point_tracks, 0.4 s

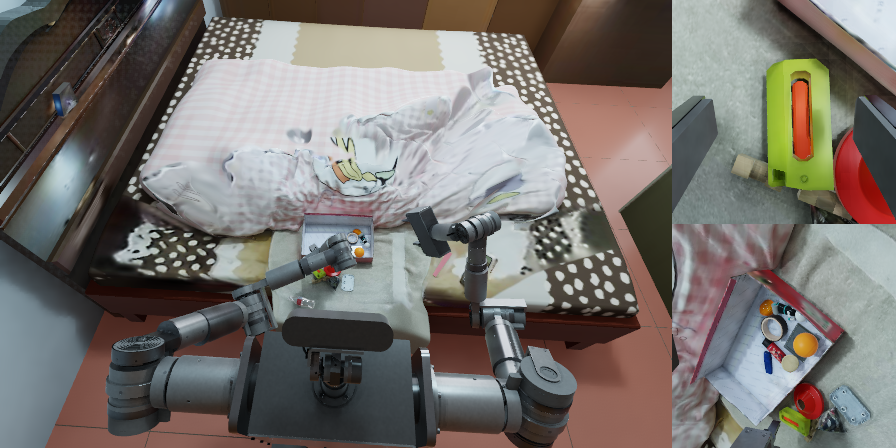R 251 25 1183, -25 1 97, 44 89 10, 80. L -80 146 1332, -28 33 90, 80 -43 41, 48. Camera 1263, 2 -56 -83
0: (429.0, 231.8, 1.067)
1: (404.6, 218.2, 1.178)
2: (417.2, 244.7, 1.188)
10: (322.6, 254.7, 1.224)
11: (322.3, 258.5, 1.346)
12: (307.3, 267.2, 1.318)

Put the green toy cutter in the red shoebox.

0: (428.4, 232.5, 1.068)
1: (404.1, 218.8, 1.180)
2: (416.8, 245.2, 1.190)
10: (323.2, 255.5, 1.230)
11: (322.7, 259.2, 1.352)
12: (307.9, 267.8, 1.324)
